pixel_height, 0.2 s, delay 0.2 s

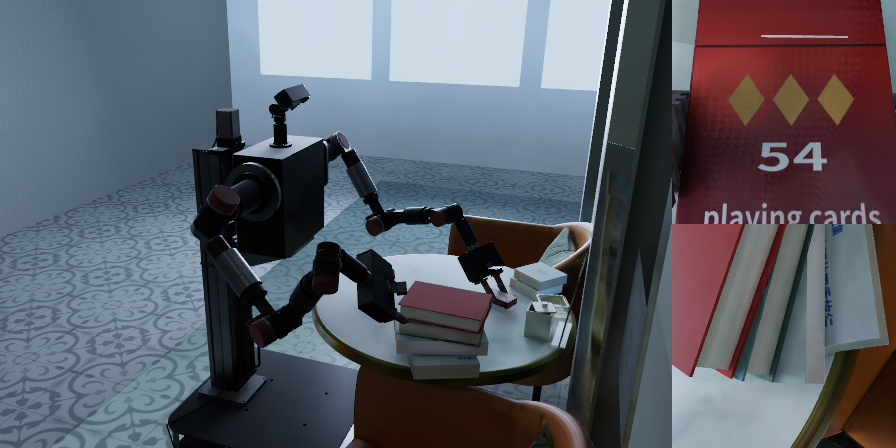R 158 690 1324, 59 67 45, 1 55 -83, 70. L 507 873 1747, 43 77 -47, -74 0 -67, 54. Base. Head 0 51. Camera 909, 0 34 94, 100 0 0

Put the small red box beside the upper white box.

R402306218 L508300023500489499493 B500500500 E500500
